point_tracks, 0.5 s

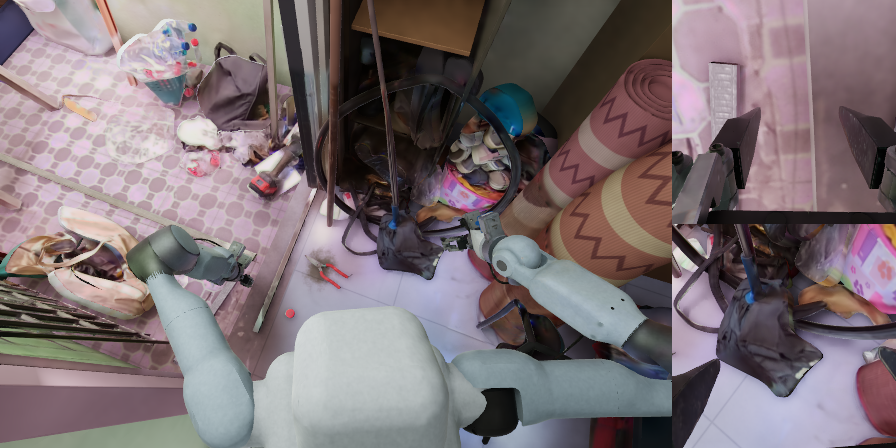R 353 25 1147, -15 -16 98, 94 -34 9, 101. L -337 213 1432, 4 34 94, 91 37 -17, 52. Camera 1514, -2 -39 -92
0: (476.3, 240.6, 1.029)
1: (437.1, 239.5, 1.141)
2: (474.5, 225.5, 1.152)
10: (235.5, 275.0, 1.319)
11: (253.1, 285.8, 1.426)
12: (236.1, 278.0, 1.438)

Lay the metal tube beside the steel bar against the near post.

10: (221.0, 282.6, 1.311)
11: (237.4, 296.8, 1.413)
12: (220.5, 288.3, 1.425)
